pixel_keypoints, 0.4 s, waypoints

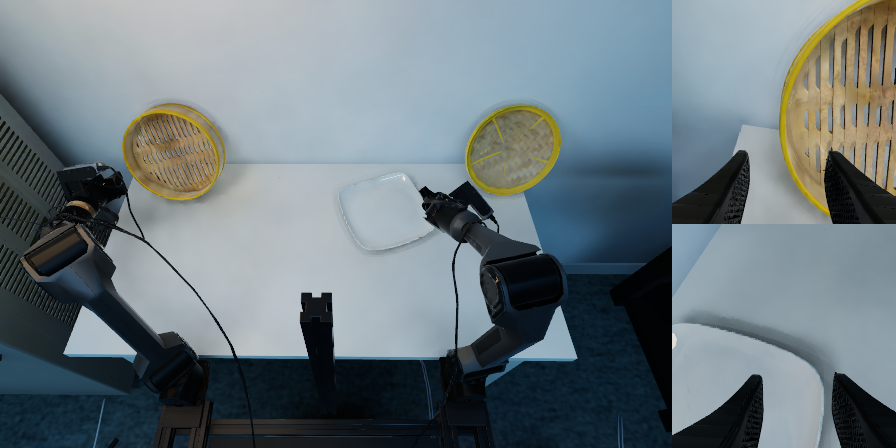R 265 -31 977, 25 -4 97, 59 80 -12, 38. L -571 -116 974, -2 -61 79, 99 -13 -7, 41. Camera 920, -1 -55 -83

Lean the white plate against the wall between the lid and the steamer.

R604525492585502490593528502 L250478499287437503262442502
